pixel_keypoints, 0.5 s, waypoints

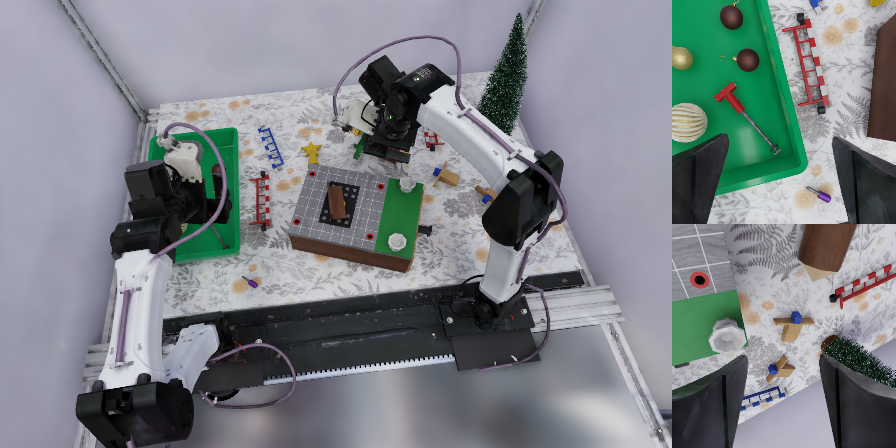R 148 -176 845, -3 11 99, 23 -97 11, 60. L -274 -49 799, 12 -42 90, 99 8 -10, 85. Camera 881, -2 -46 -89

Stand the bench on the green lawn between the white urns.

R542362480547416479528378484
